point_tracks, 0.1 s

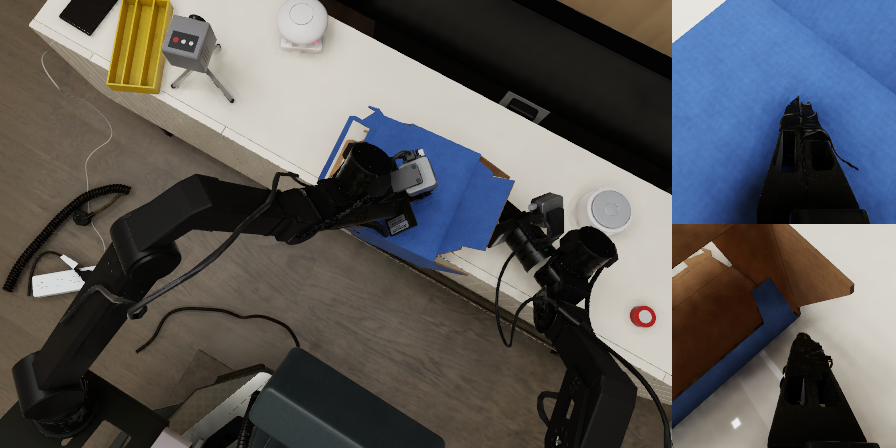R 270 -51 847, -43 -79 43, 89 -31 32, 0. L 143 -49 779, 81 -15 57, 30 94 -18, 0. Camera 869, 0 -18 -98
0: (534.0, 251.0, 0.795)
1: (487.3, 196.0, 0.843)
2: (496.5, 192.6, 0.850)
10: (368.1, 202.2, 0.710)
11: (428.1, 198.9, 0.777)
12: (424.0, 187.2, 0.781)

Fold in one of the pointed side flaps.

0: (543.9, 248.8, 0.790)
1: (500.9, 191.3, 0.840)
2: (511.1, 187.7, 0.843)
10: (366.4, 204.8, 0.718)
11: (424.7, 201.8, 0.787)
12: (420.6, 190.2, 0.791)
